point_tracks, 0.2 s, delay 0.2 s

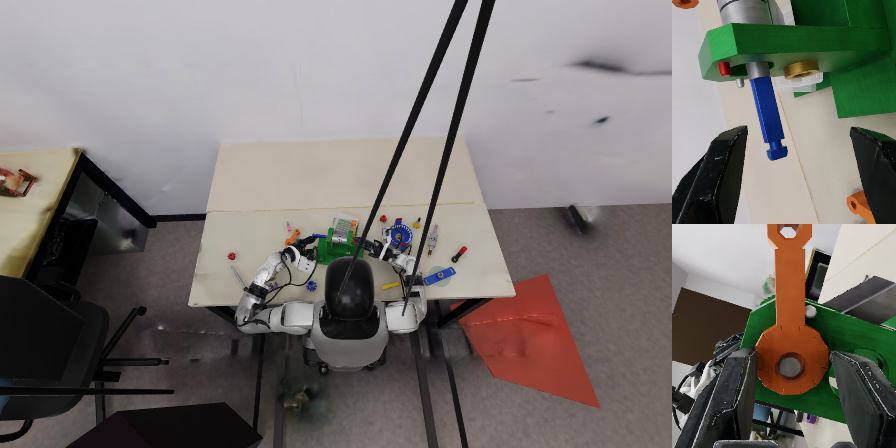R 73 60 1094, -90 -41 14, 7 18 98, 38. L -85 74 1089, 62 -28 73, -27 80 54, 52. Camera 1119, -1 -49 -87
0: (386.5, 254.3, 1.078)
1: (356.1, 239.5, 1.066)
2: (356.1, 241.5, 1.123)
10: (288.4, 256.5, 1.001)
11: (310.5, 251.8, 1.108)
12: (315.1, 236.9, 1.069)

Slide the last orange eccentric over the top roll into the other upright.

0: (385.6, 254.2, 1.078)
1: (355.2, 240.1, 1.085)
2: (355.2, 240.8, 1.105)
10: (285.6, 256.8, 1.009)
11: (300.6, 251.7, 1.129)
12: (310.6, 239.8, 1.093)
